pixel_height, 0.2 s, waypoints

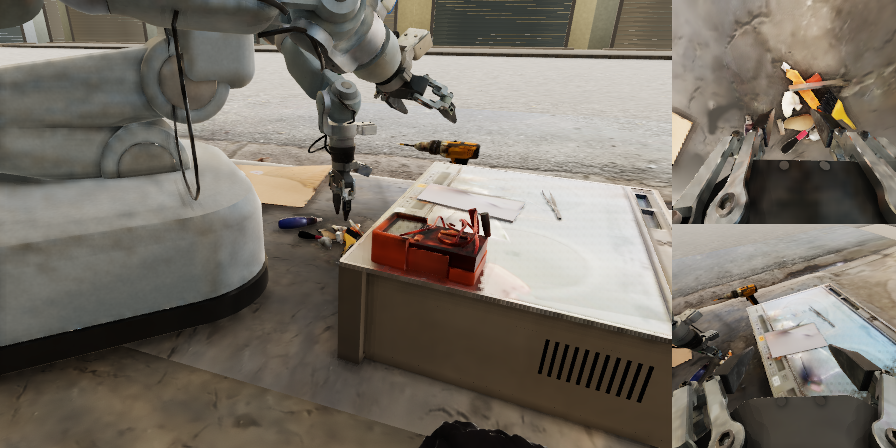R 163 141 790, 59 59 55, 67 2 -74, 101. L 15 457 1127, 0 100 0, 41 0 -91, 51. Camera 512, 0 40 92, 100 0 0

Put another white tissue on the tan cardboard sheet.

L342214055500495500501
